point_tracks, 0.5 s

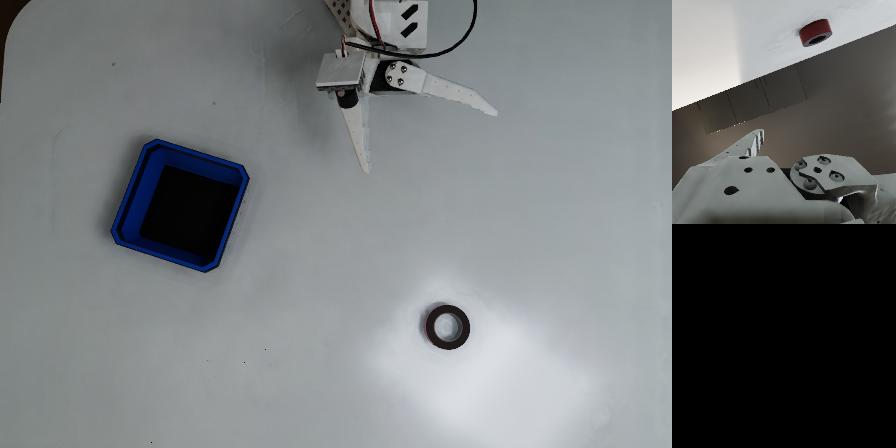R 44 -54 468, -2 99 14, 93 7 -37, 102. Camera 568, -2 -16 -99
0: (392.1, 14.7, 0.451)
1: (322.0, 159.0, 0.490)
2: (459.2, 163.1, 0.445)

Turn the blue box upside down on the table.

0: (361.6, 34.0, 0.437)
1: (326.3, 166.7, 0.515)
2: (354.9, 194.2, 0.430)
